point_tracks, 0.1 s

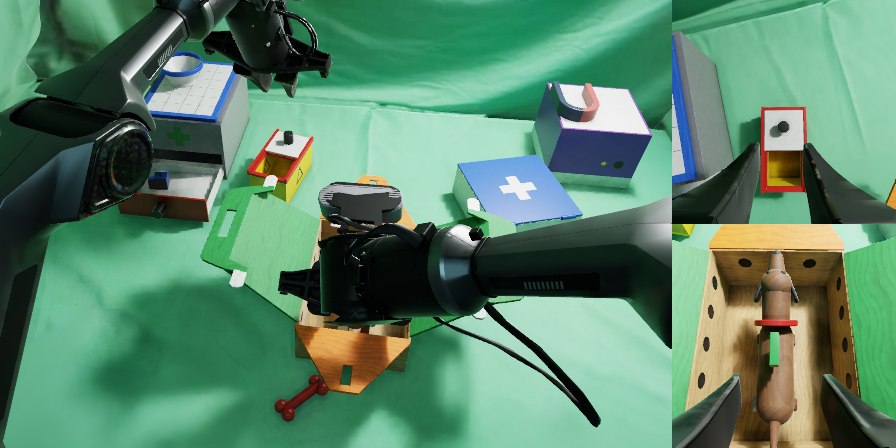R 29 77 648, 6 18 98, 99 11 -8, 53. L -76 -187 780, 12 32 94, 95 24 -21, 30. Camera 575, 4 -72 -69
0: (360.6, 286.4, 0.530)
1: (329.0, 290.4, 0.651)
2: (395.6, 298.6, 0.645)
10: (256.1, 24.5, 0.668)
11: (296.4, 86.1, 0.775)
12: (261.3, 78.8, 0.786)

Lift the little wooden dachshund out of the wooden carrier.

0: (357.1, 298.7, 0.550)
1: (324.6, 300.8, 0.670)
2: (389.9, 308.9, 0.666)
10: (256.0, 24.4, 0.668)
11: (296.5, 86.0, 0.775)
12: (261.0, 78.6, 0.786)
